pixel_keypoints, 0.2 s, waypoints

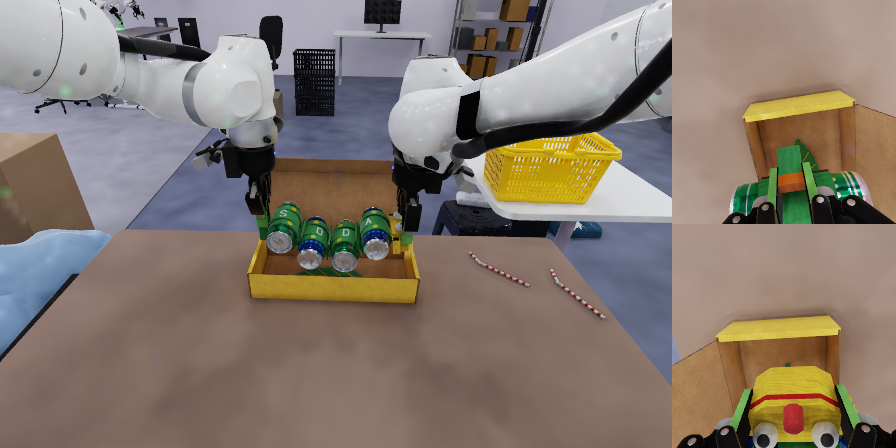R 145 15 804, -2 85 53, -3 53 -85, 75. L -153 -13 796, 1 85 53, 3 -53 85, 24. Camera 595, 1 -84 -54

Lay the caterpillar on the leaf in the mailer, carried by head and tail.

R575428507567494485570514528 L421405507428480495426487521
